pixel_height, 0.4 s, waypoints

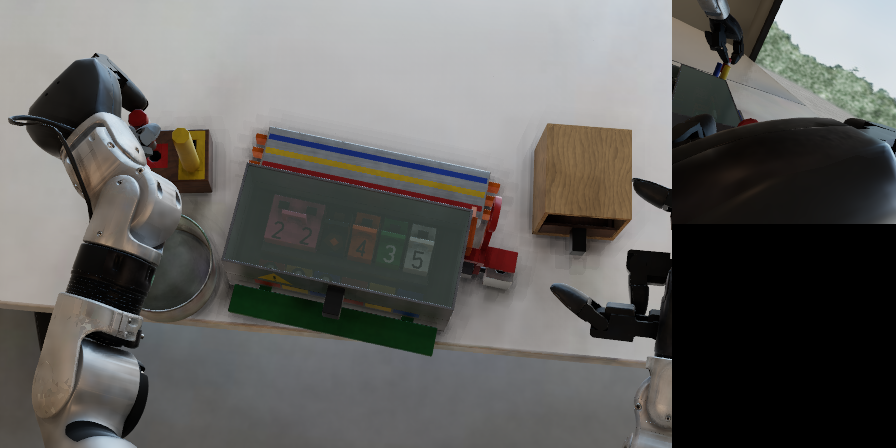R 224 856 260, -81 -11 58, 55 -47 69, 95, tips -32 21 133, -36 130 126, -56 38 53. L -179 900 382, 50 83 25, -47 1 88, 17, tips 28 71 126, 29 95 124, 58 42 50. Camera 1020, 0 95 30, 100 0 0

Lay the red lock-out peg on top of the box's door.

L144145140517527522483t500500500i500500500
